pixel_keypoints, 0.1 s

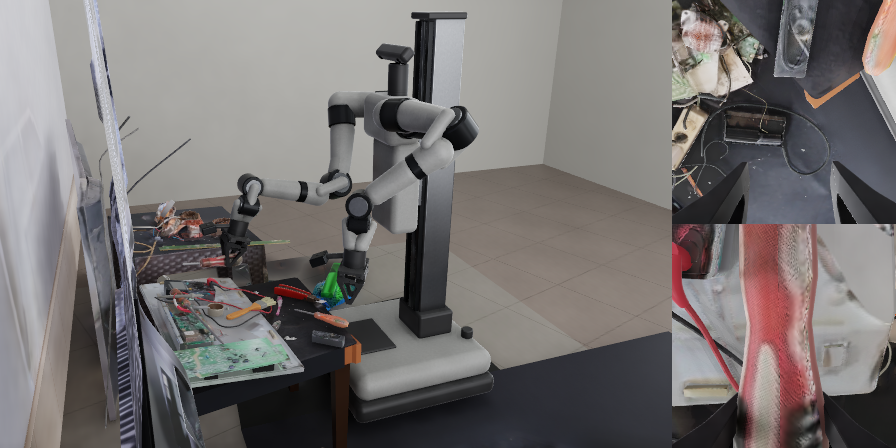R -324 112 1794, -30 93 19, -42 -31 85, 32. L 37 183 1513, -8 93 36, 19 -34 92, 39. Base. Camera 840, 0 -94 -34

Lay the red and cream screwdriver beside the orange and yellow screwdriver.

R411503499403562504401558488 L519543500517599502513617498 B500500500
